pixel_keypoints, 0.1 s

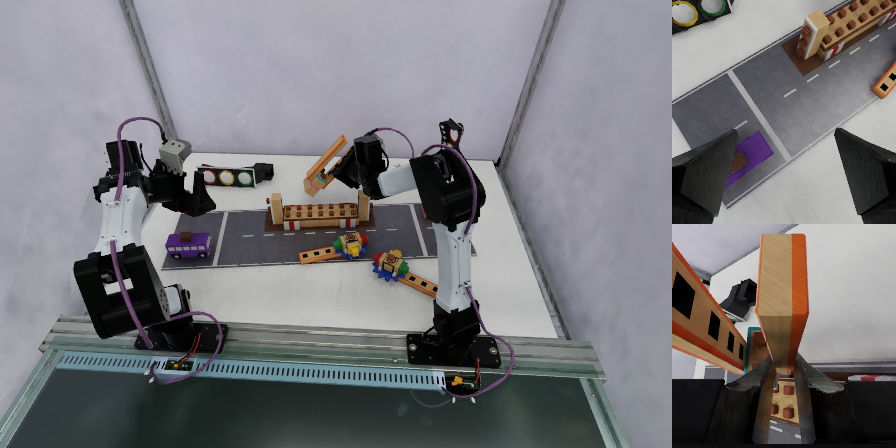R 2 -151 1145, -37 -36 86, 74 45 51, 15. L -333 -61 959, 49 -17 85, 85 30 -43, 87. Camera 819, -1 -73 -69

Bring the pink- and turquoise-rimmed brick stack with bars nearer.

R506435471481407460485413457 L334475530393474502371448511
